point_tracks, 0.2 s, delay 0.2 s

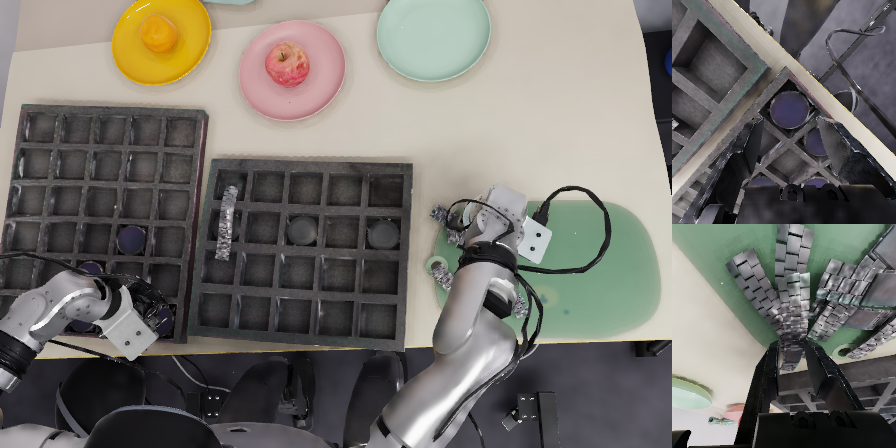R 209 6 833, 7 13 99, -42 90 -9, 26. L -292 146 859, 27 35 90, -74 67 -4, 58. Camera 867, -16 -22 -96
0: (490.2, 216.5, 0.714)
1: (480.1, 214.5, 0.835)
2: (468.1, 241.7, 0.831)
10: (98.4, 299.9, 0.752)
11: (129.7, 334.2, 0.858)
12: (167.3, 300.3, 0.861)

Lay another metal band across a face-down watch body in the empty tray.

0: (491.1, 213.9, 0.697)
1: (477.6, 217.5, 0.817)
2: (469.8, 234.5, 0.814)
10: (98.3, 299.9, 0.751)
11: (129.7, 334.2, 0.858)
12: (167.3, 300.3, 0.861)
